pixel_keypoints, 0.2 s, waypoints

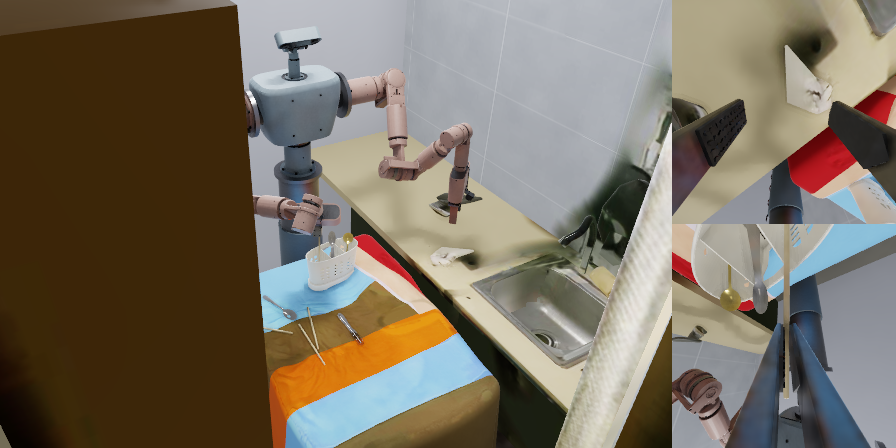R -56 -1 1968, 3 20 98, -100 -1 3, 4. L 431 -36 2141, 1 84 55, -33 52 -79, 82. Camera 1334, 0 -83 -56

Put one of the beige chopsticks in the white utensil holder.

R481506507485517507481517507 L621442500616496500620475500
